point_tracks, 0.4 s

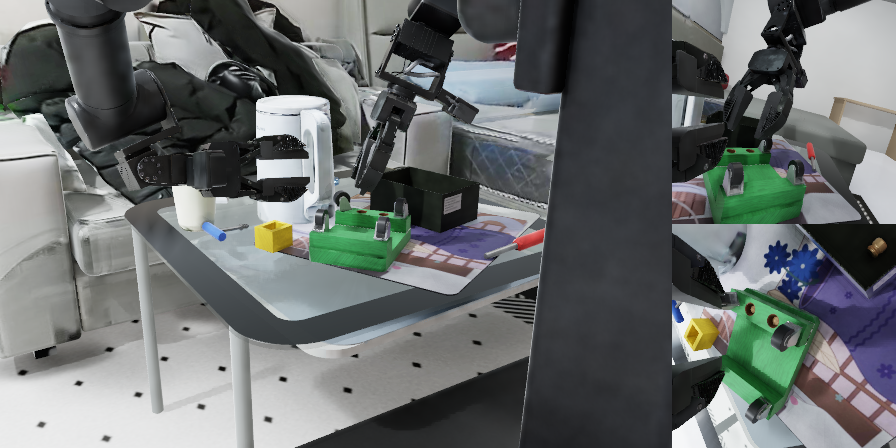R 40 -60 1049, -39 90 19, 8 24 -97, 55. L -54 -89 991, 88 -7 47, 4 100 6, 28. Camera 387, 0 -94 -33
0: (388.8, 120.7, 1.026)
1: (357.3, 183.8, 1.086)
2: (362.8, 192.1, 1.013)
10: (228.6, 169.9, 0.934)
11: (302.3, 183.1, 0.992)
12: (300.8, 152.6, 0.989)

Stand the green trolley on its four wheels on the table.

0: (372.4, 123.3, 0.982)
1: (358.0, 192.0, 1.050)
2: (353.4, 201.3, 0.977)
10: (228.7, 169.8, 0.934)
11: (302.4, 183.6, 0.992)
12: (300.9, 152.1, 0.989)
